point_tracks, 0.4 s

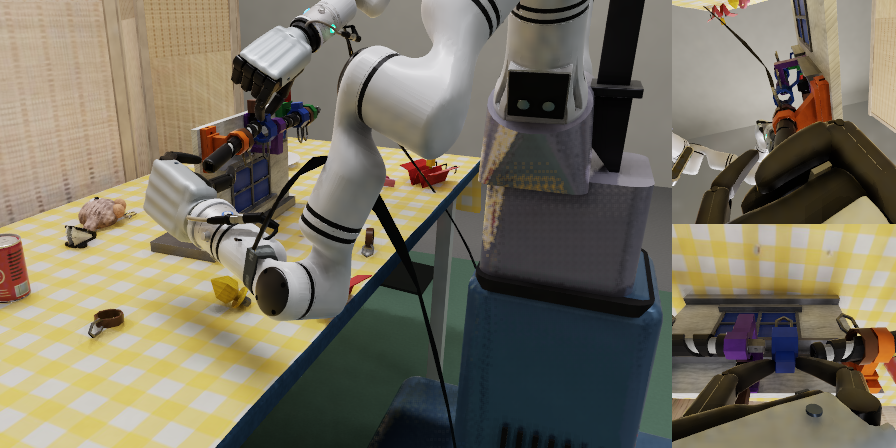R -117 -172 943, -26 86 43, -36 33 -87, 15, tips -7 80 131, -5 120 138, -14 89 85, -32 88 81, -51 93 79. L -172 -81 814, 36 -52 78, -93 -31 22, 41, tips 13 64 135, 15 127 142, 20 86 84, 37 87 77, 55 94 72. Camera 391, 0 -93 -35
0: (280.2, 43.6, 0.891)
1: (268.7, 115.6, 0.959)
2: (258.6, 119.4, 0.928)
3: (-0.007, 0.080, 0.131)
4: (-0.005, 0.120, 0.138)
5: (-0.014, 0.089, 0.085)
6: (-0.032, 0.088, 0.081)
7: (-0.051, 0.093, 0.079)
10: (161.8, 208.4, 0.720)
11: (193.2, 159.4, 0.820)
12: (231.9, 172.2, 0.807)
13: (0.013, 0.064, 0.135)
14: (0.015, 0.127, 0.142)
15: (0.020, 0.086, 0.084)
16: (0.037, 0.087, 0.077)
17: (0.055, 0.094, 0.072)

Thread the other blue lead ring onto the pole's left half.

0: (280.2, 43.6, 0.891)
1: (266.6, 116.5, 0.952)
2: (260.9, 118.6, 0.935)
3: (-0.007, 0.080, 0.132)
10: (163.0, 206.2, 0.723)
11: (207.1, 161.8, 0.818)
12: (219.6, 165.9, 0.814)
13: (0.013, 0.073, 0.133)
14: (0.016, 0.119, 0.139)
17: (0.056, 0.094, 0.073)
